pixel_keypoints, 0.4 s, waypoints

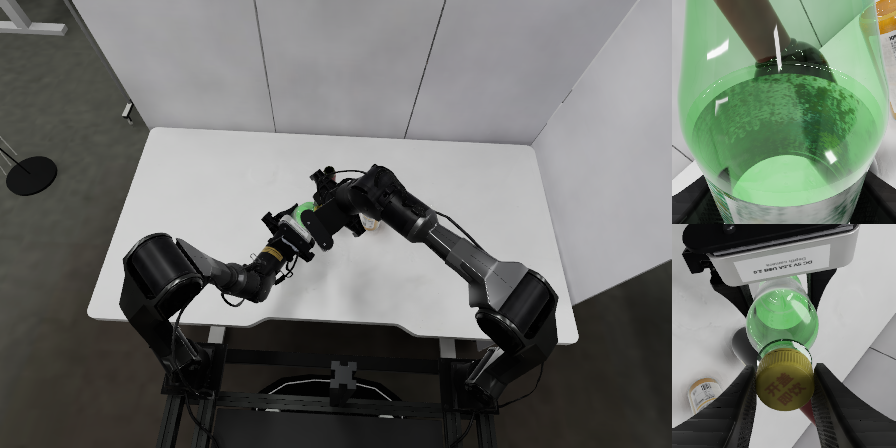R -24 -30 785, -37 10 92, -59 -79 -15, 30. L -77 -14 914, 42 -63 65, 69 69 22, 60. Camera 940, 2 -46 -89

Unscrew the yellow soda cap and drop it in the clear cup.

R518461461498486465486464467 L442542501477504499458477502
